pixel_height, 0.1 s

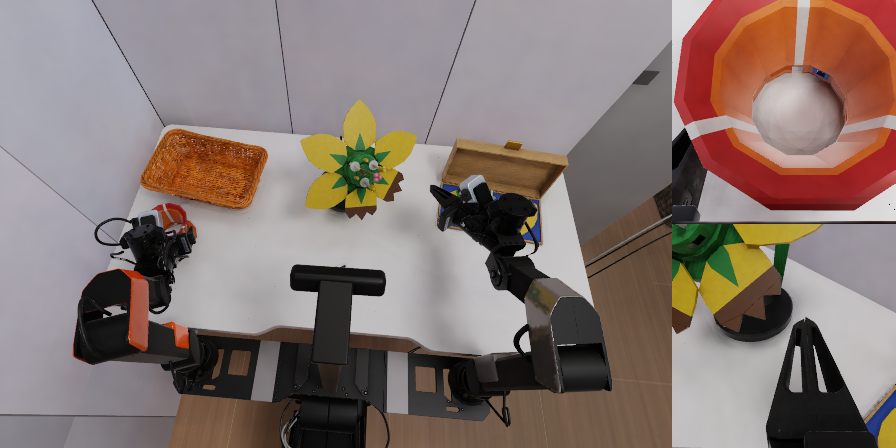R 224 690 446, -59 20 79, 80 0 60, 0. L -400 848 412, -21 59 78, 97 0 26, 96. Camera 889, 1 89 46, 100 -1 0

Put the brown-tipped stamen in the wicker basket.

R434190199 L168238061501500501501
